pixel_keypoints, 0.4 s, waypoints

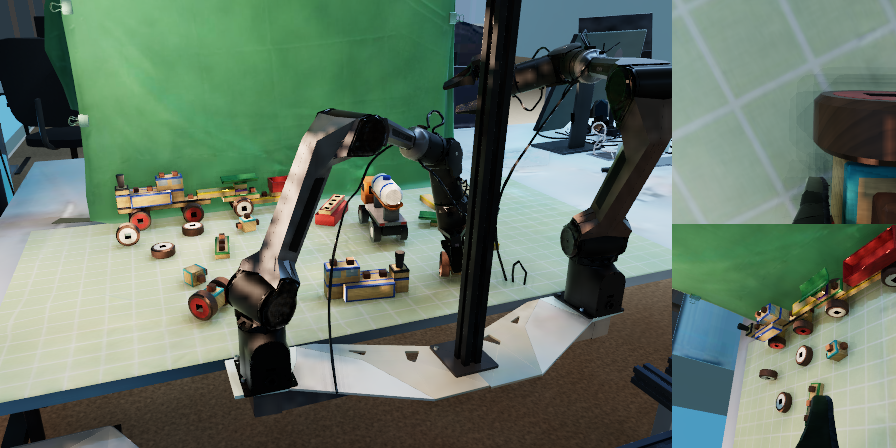R 253 -267 1141, -82 16 55, 50 66 57, 59. L 246 71 1085, 23 92 31, -15 35 -92, 52. Camera 499, 0 -93 -36

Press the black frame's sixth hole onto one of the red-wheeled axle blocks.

R671297553613315568631349554 L610443492621539491618517496
